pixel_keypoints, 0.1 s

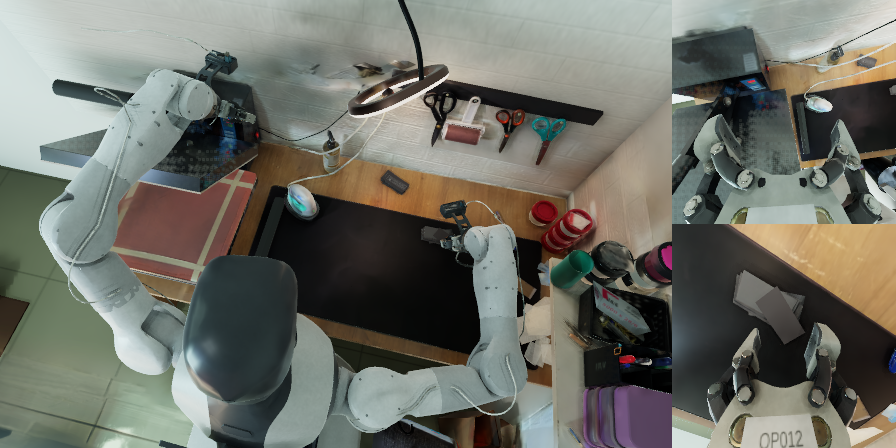R 362 52 1297, -13 2 99, 97 -23 13, 64. L -262 -284 1056, 21 -12 97, 93 34 -16, 126. Camera 1234, 0 -42 -91

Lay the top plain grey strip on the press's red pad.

R637525500607532497627517500
